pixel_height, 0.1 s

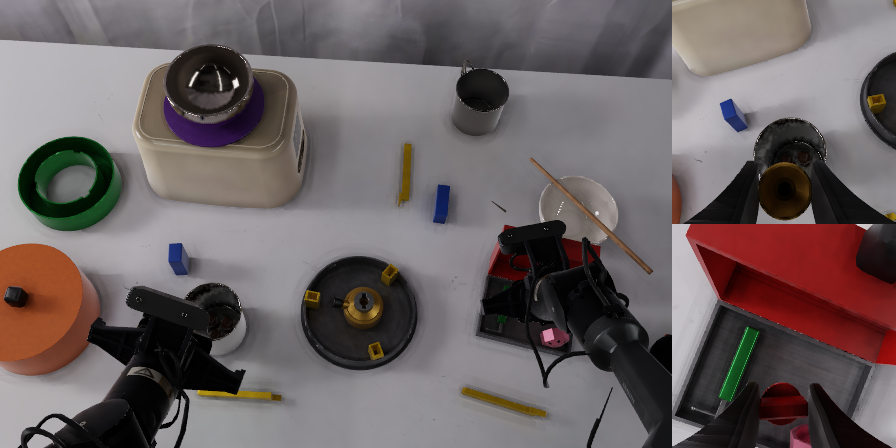R 272 909 328, 7 94 32, 99 -12 12, 26. L -169 768 246, 9 69 71, 94 19 -30, 27. Camera 981, 0 90 44, 100 0 0

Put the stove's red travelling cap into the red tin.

R546298053508514503490 L187323213500500500473
